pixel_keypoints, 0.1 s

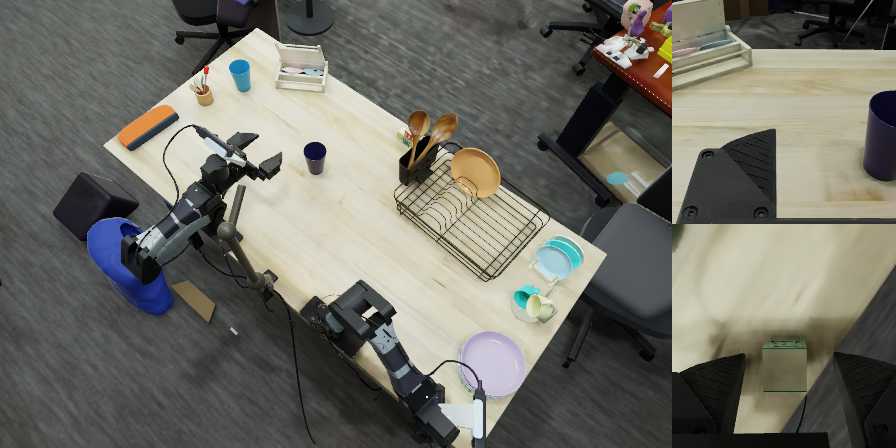R 273 509 1309, 42 44 79, -12 89 -44, 65. L -213 -243 1530, 64 -65 41, 76 58 -29, 93. Camera 1416, 0 -46 -89

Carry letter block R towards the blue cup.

R590776507602765505601810507 L403417500
